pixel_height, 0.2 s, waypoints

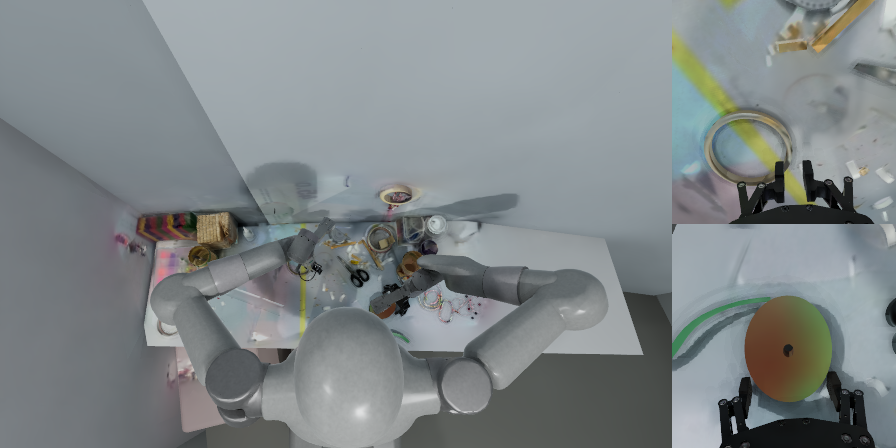R 177 1253 152, -29 94 -17, -50 0 87, 71. L -102 1232 266, 0 100 -1, 88 0 -48, 17. Camera 1275, -1 95 32, 100 1 0

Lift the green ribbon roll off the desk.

R390303020500500500500 L309265052501501501499
